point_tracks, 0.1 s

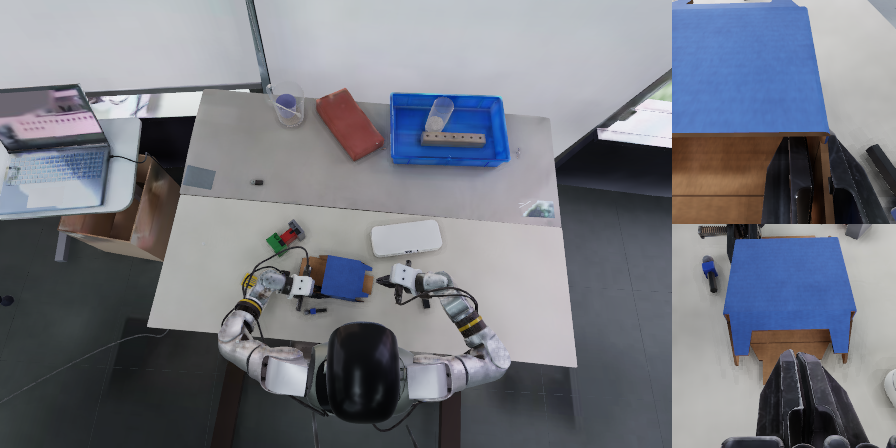R 118 154 1004, -81 5 59, 19 -92 33, 0. L -22 200 1050, 92 27 28, -18 93 -31, 3. Camera 1084, 1 -32 -95
0: (422.7, 283.8, 0.934)
1: (379.8, 285.4, 1.001)
2: (380.9, 278.1, 1.008)
10: (286.7, 286.0, 1.016)
11: (327.2, 299.6, 1.046)
12: (328.7, 291.6, 1.053)

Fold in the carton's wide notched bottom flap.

0: (422.8, 283.8, 0.934)
1: (379.8, 285.4, 1.001)
2: (380.9, 278.1, 1.008)
10: (286.8, 286.1, 1.017)
11: (327.1, 299.7, 1.048)
12: (328.4, 292.7, 1.054)
